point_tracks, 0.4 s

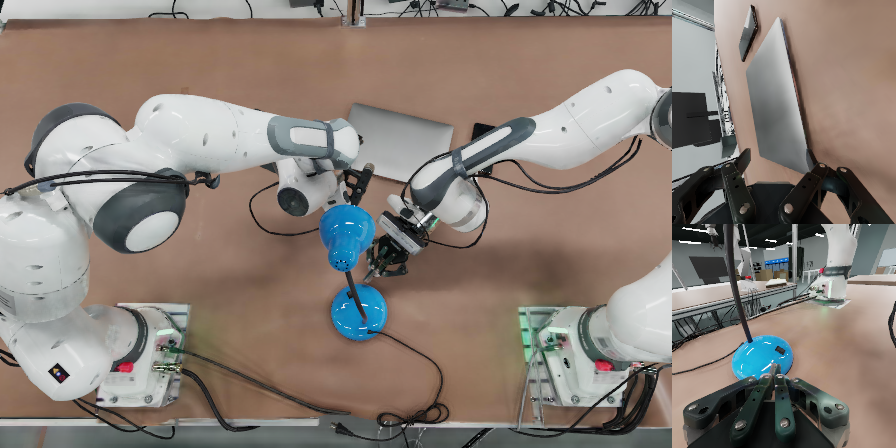R 82 132 1000, -60 76 27, -70 -65 29, 0. L 47 -187 1094, 39 -42 82, -33 77 55, 84. Camera 1036, -2 -32 -95
0: (399.8, 240.9, 0.967)
1: (371.9, 279.7, 0.997)
2: (366.0, 274.2, 1.002)
10: (336.2, 168.6, 0.995)
11: (346.8, 171.2, 1.122)
12: (360.3, 138.1, 1.065)

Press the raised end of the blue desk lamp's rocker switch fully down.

0: (392.3, 240.8, 0.965)
1: (363.4, 279.1, 0.993)
2: (357.6, 273.4, 0.998)
10: (336.2, 170.8, 0.998)
11: (346.7, 174.8, 1.125)
12: (360.2, 141.5, 1.071)
